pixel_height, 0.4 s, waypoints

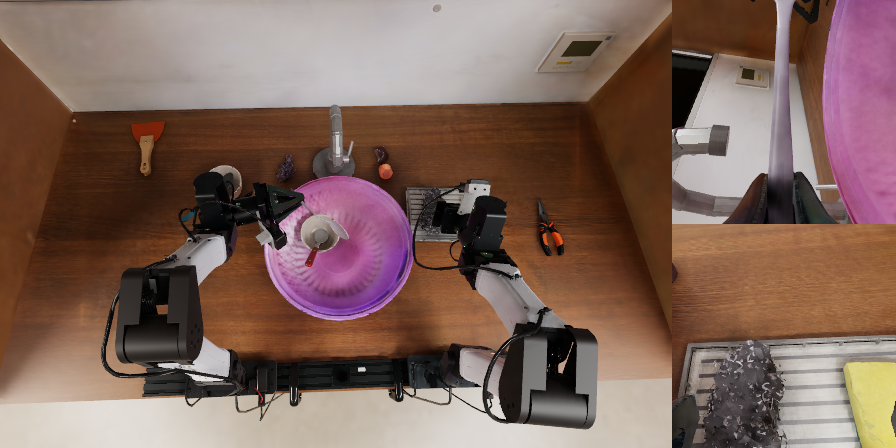R 304 794 360, 6 59 81, 100 0 -7, 87. L -73 724 334, 95 10 29, -4 98 -21, 12. Camera 915, 1 93 36, 100 -1 0

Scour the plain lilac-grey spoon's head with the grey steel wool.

R439210071503499501501 L299199191500500500488
